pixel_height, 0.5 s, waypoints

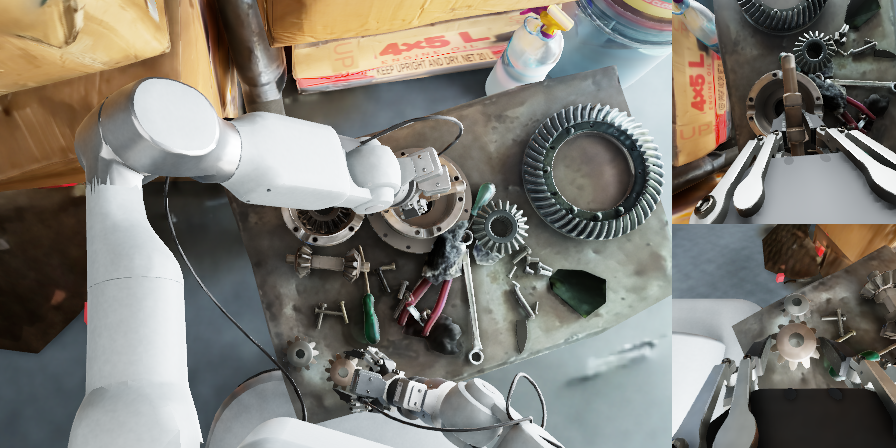R 12 1339 -56, -62 76 20, 26 -3 96, 67. L 148 1252 248, 34 94 8, 25 -1 -97, 22. Camera 1399, 0 99 16, 100 0 0

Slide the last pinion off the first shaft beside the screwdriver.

R343369016496501500459 L420193102501511501478
